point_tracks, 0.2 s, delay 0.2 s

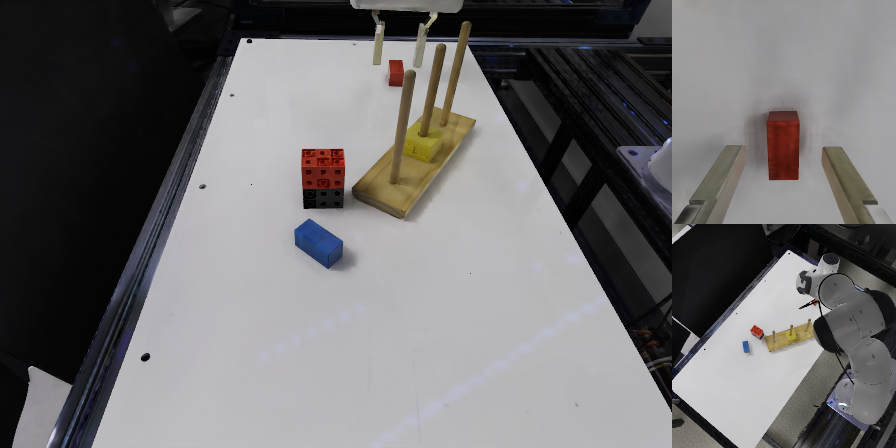R 124 -332 806, -2 69 73, -100 -6 2, 65. Camera 402, 2 -68 -73
0: (406.4, -6.3, 0.719)
1: (418.5, 60.5, 0.805)
2: (376.2, 58.4, 0.807)

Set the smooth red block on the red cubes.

0: (404.0, 5.8, 0.735)
1: (416.3, 70.2, 0.821)
2: (374.3, 67.8, 0.823)
